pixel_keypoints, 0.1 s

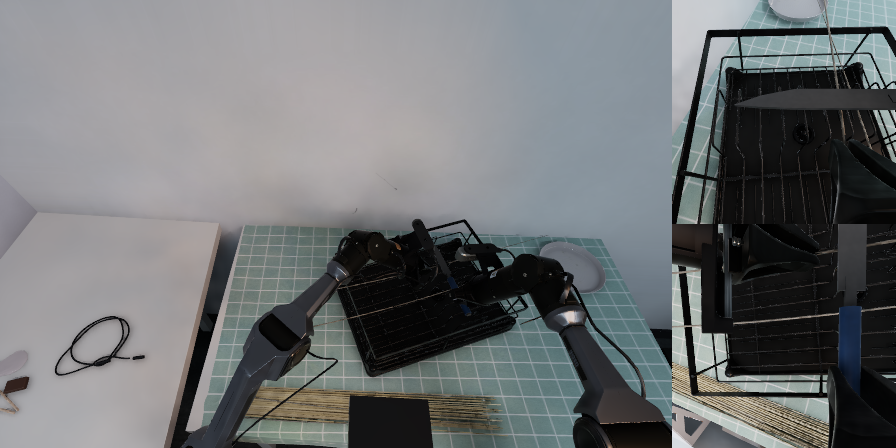R 284 166 784, -28 39 88, 95 -2 31, 15. L 222 111 867, 73 31 61, 21 74 -63, 3. Camera 925, 0 -63 -77

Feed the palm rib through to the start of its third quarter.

R659593507619611509626611503 L559548500589570503588563497
